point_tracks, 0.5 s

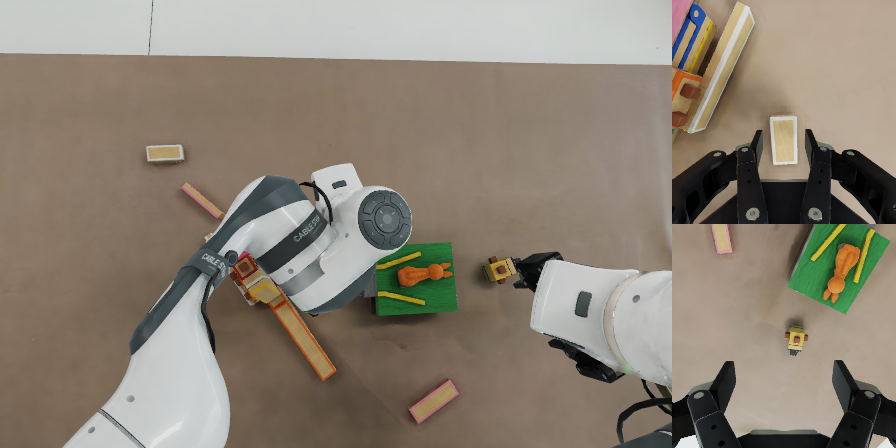R 258 111 550, -1 15 99, -47 -87 12, 80. L -28 5 817, -25 2 97, 48 -87 14, 47. Camera 864, 2 -15 -99
0: (596.1, 317.3, 0.431)
1: (559.7, 346.9, 0.544)
2: (518.0, 276.4, 0.556)
10: (336.9, 225.3, 0.701)
11: (329.5, 211.0, 0.822)
12: (312.3, 242.0, 0.813)

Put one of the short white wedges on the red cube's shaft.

0: (596.2, 317.3, 0.431)
1: (559.7, 346.6, 0.544)
2: (518.2, 276.6, 0.556)
10: (315.2, 231.7, 0.626)
11: (321.1, 221.3, 0.749)
12: (293.7, 242.8, 0.741)
